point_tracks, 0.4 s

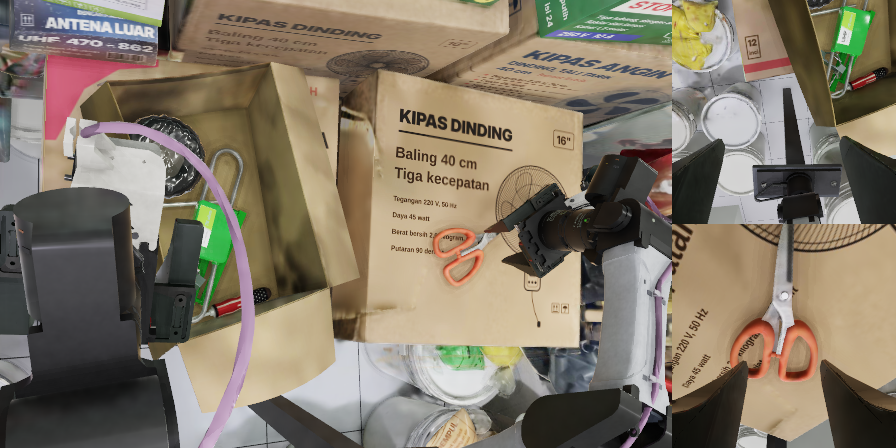R 261 28 921, -26 0 97, 53 84 14, 53. L -202 48 509, -29 -38 88, 93 9 35, 87. Camera 851, 36 -9 -93
0: (549.9, 244.5, 0.805)
1: (491.6, 222.4, 0.916)
2: (514.4, 261.4, 0.926)
10: (91.7, 361.1, 0.404)
11: (166.1, 283.3, 0.528)
12: (33.5, 276.1, 0.491)

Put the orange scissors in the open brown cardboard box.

0: (550.4, 237.1, 0.819)
1: (496.8, 215.6, 0.932)
2: (515.2, 256.4, 0.939)
